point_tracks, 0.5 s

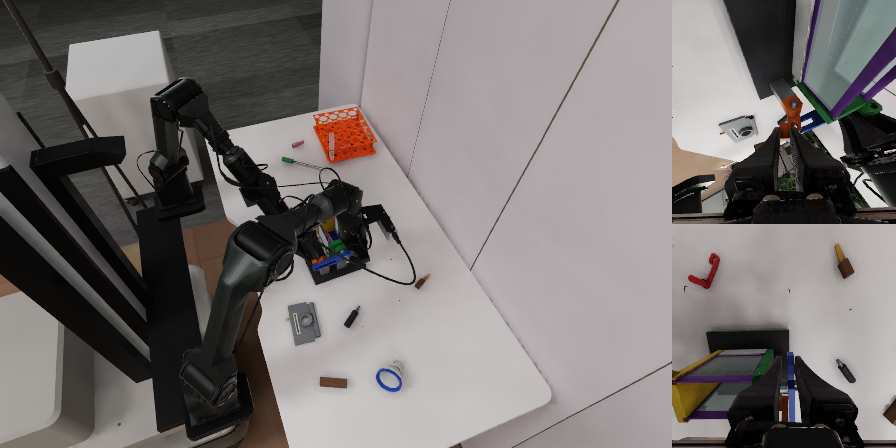R 52 64 1048, 15 57 81, 36 73 -58, 17. L -60 84 1033, 54 77 32, 84 -53 -14, 13. Camera 959, 0 -63 -78
0: (350.4, 222.4, 0.951)
1: (353.5, 243.6, 1.059)
2: (359.0, 254.4, 1.038)
10: (284.7, 220.5, 0.994)
11: (317.7, 253.8, 1.030)
12: (307.0, 260.5, 1.035)

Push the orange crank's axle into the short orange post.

0: (348.8, 214.4, 0.925)
1: (352.0, 237.3, 1.032)
2: (357.6, 248.0, 1.011)
10: (284.7, 220.6, 0.993)
11: (315.6, 255.2, 1.031)
12: (309.1, 259.3, 1.034)
